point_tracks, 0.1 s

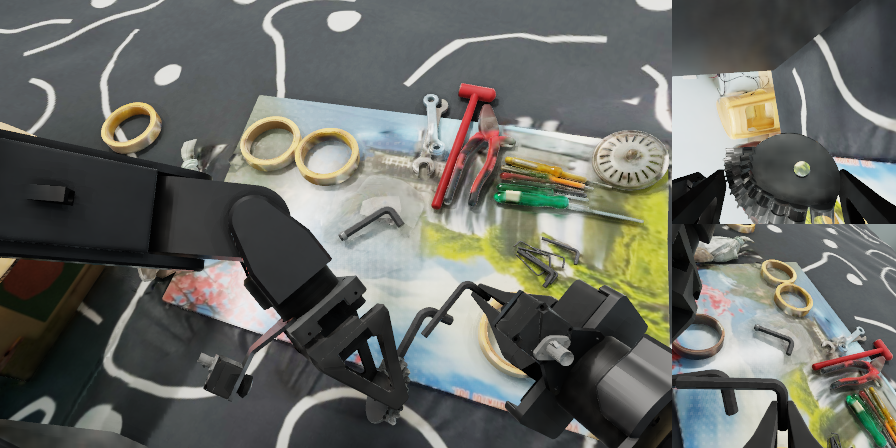R 124 61 364, -45 -40 80, 61 -79 -6, 5. L 36 135 379, 62 78 4, -24 13 96, 65. Camera 554, -15 -47 -87
0: (632.8, 406.3, 0.268)
1: (478.8, 311.2, 0.364)
2: (498.5, 286.7, 0.363)
10: (289.7, 273.1, 0.374)
11: (363.4, 373.7, 0.420)
12: (396.8, 395.0, 0.338)

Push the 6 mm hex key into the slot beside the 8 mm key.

0: (617.5, 423.3, 0.272)
1: (471.2, 323.4, 0.369)
2: (486.3, 304.4, 0.368)
10: (289.7, 273.0, 0.374)
11: (370.1, 377.8, 0.400)
12: (387.5, 388.9, 0.357)
